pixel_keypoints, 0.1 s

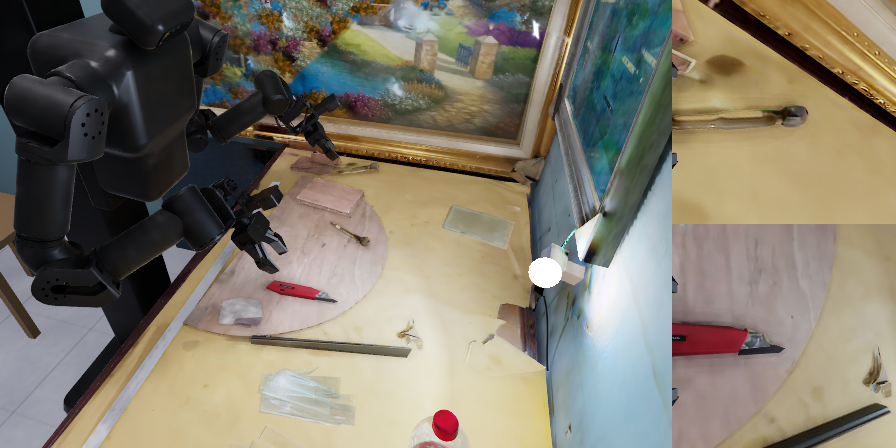R -138 85 1042, 57 71 41, -22 61 -76, 58. L -12 -241 1480, 59 54 61, 16 66 -74, 45. Camera 834, 1 -78 -63

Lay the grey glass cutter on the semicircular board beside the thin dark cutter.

R409500500447536502437572497 L474359500498403497495384502
